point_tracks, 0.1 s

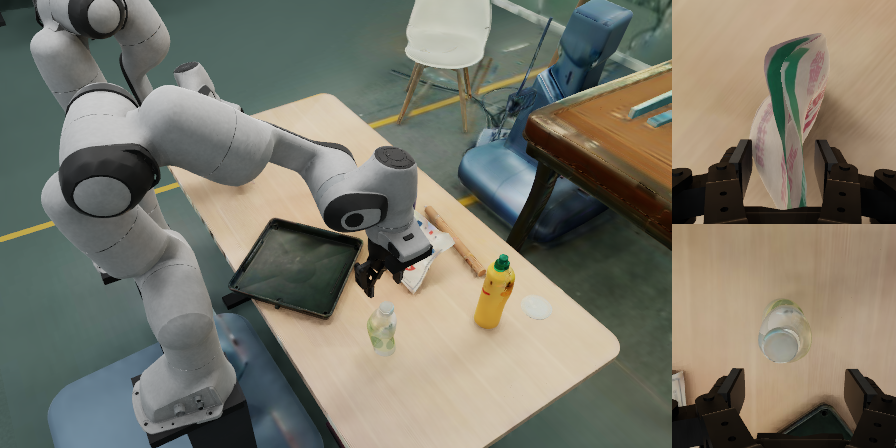R 99 125 1148, 0 73 69, -84 37 -39, 62. L -316 -203 1694, 25 65 72, -29 76 -59, 38. Camera 1121, 0 -72 -69
0: (387.1, 243.6, 1.066)
1: (399.2, 275.9, 1.164)
2: (367.6, 292.2, 1.132)
10: (217.6, 127.8, 1.607)
11: (229.5, 164.6, 1.677)
12: (237.0, 151.5, 1.711)

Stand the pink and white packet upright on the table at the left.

0: (388.5, 248.6, 1.077)
1: (400.4, 280.2, 1.175)
2: (369.0, 296.4, 1.143)
10: (217.6, 127.7, 1.608)
11: (228.0, 167.1, 1.670)
12: (238.5, 148.9, 1.718)
